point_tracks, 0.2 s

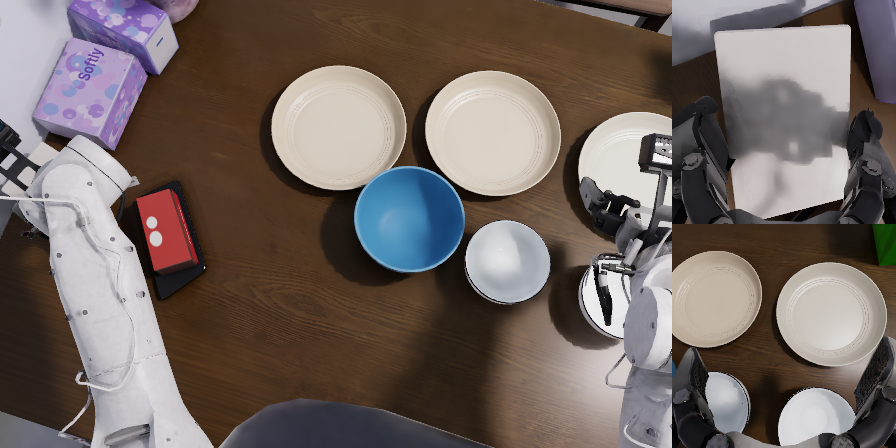R 357 -43 880, 11 -61 78, 99 15 -3, 120. L -382 -47 1018, -42 -5 90, 58 -78 23, 92. Camera 1027, 0 -28 -96
0: (659.4, 252.2, 0.786)
1: (577.7, 178.8, 0.882)
2: (695.3, 196.8, 0.878)
10: (66.1, 190.9, 0.909)
11: (84.9, 158.9, 1.031)
12: (30.3, 221.4, 1.005)

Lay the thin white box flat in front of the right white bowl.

10: (63.9, 200.4, 0.889)
11: (94.6, 166.9, 1.010)
12: (31.7, 216.6, 0.991)
